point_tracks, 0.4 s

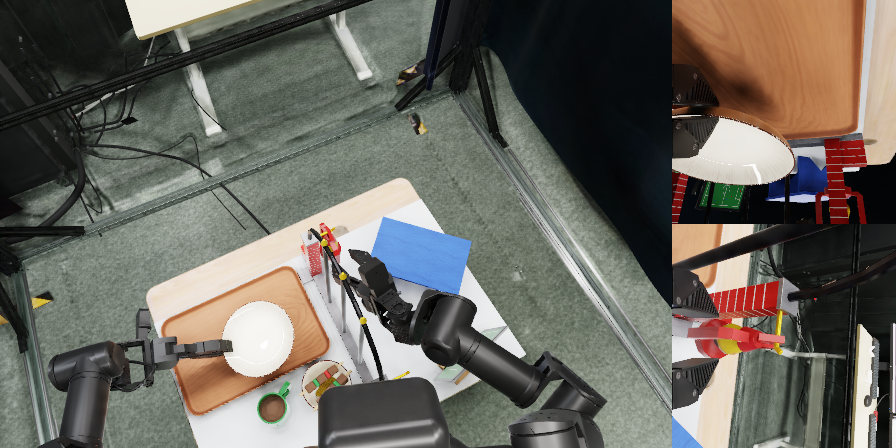R 21 86 1281, -48 -41 78, 82 -52 23, 40. L -262 295 1299, 87 2 49, 44 -47 -77, 10. Camera 1359, -2 -44 -90
0: (371.9, 285.7, 1.188)
1: (334.5, 267.4, 1.274)
2: (355.2, 253.7, 1.288)
10: (175.4, 352.6, 1.240)
11: (228.2, 345.7, 1.288)
12: (224.6, 349.4, 1.311)

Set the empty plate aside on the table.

0: (371.9, 285.6, 1.188)
1: (334.4, 267.4, 1.274)
2: (355.2, 253.6, 1.288)
10: (159.6, 379.7, 1.222)
11: (213.9, 370.9, 1.263)
12: (212.5, 373.0, 1.279)
